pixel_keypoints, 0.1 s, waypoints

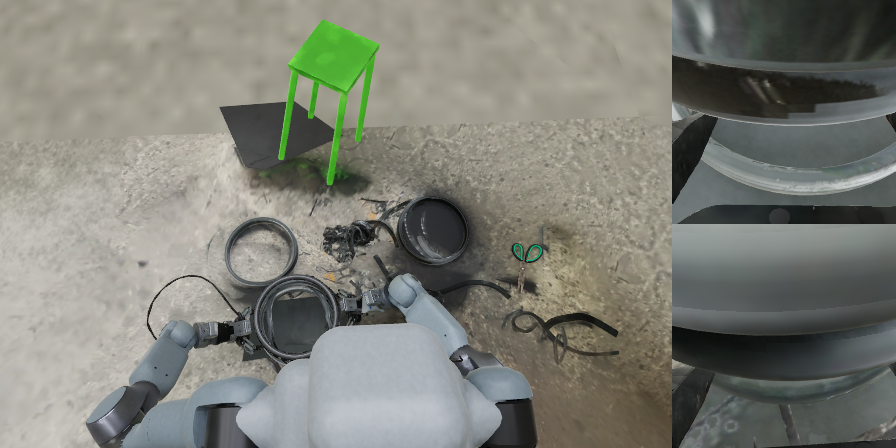R -23 310 1387, -77 37 51, -21 -91 35, 101. L -219 344 1372, 80 6 60, 19 92 -35, 101. Camera 1460, -2 -35 -94

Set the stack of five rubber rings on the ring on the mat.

R515624493489665492482611490 L404658500441681498436625497
